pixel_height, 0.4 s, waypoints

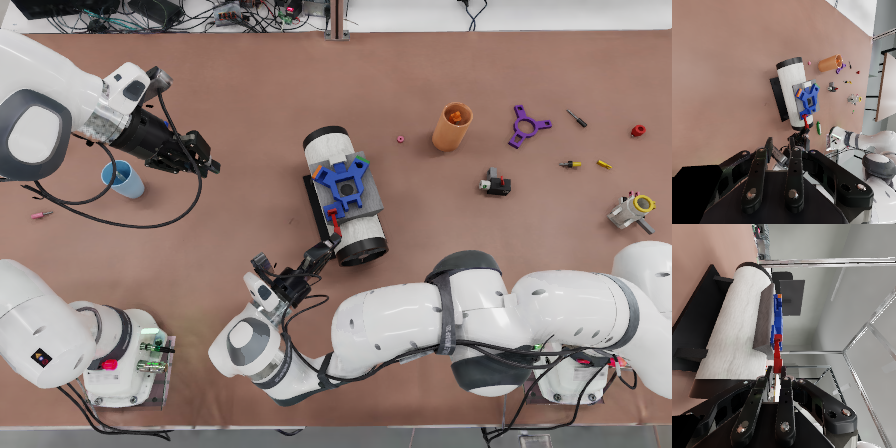R -5 853 281, 67 1 75, -1 -100 2, 15. L -244 666 361, 53 85 0, 85 -53 2, 27. Camera 1038, 0 94 35, 100 0 0

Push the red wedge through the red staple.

R334239184501499499486 L208169372500500500501
